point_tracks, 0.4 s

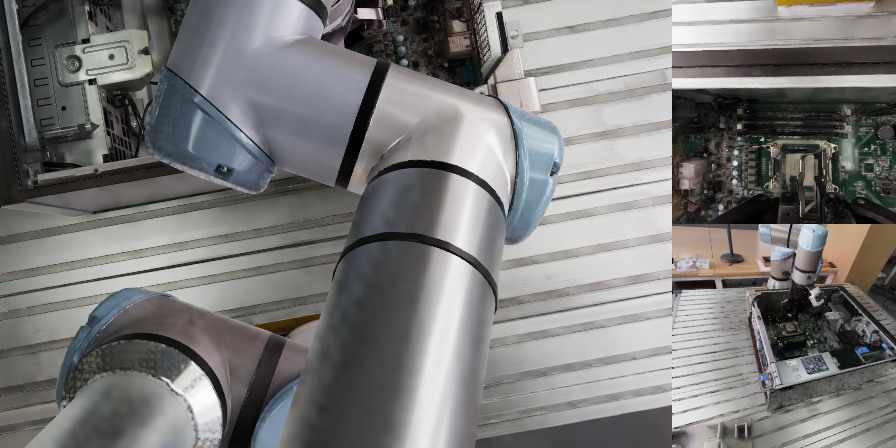R -24 -162 659, 0 3 100, -98 17 -1, 19. Camera 748, 0 -3 -100
0: (305.6, 11.5, 0.539)
1: (331.2, 50.7, 0.659)
2: (290.8, 57.8, 0.659)

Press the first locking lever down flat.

0: (343.4, 16.9, 0.566)
1: (361.5, 54.2, 0.686)
2: (323.0, 61.0, 0.685)
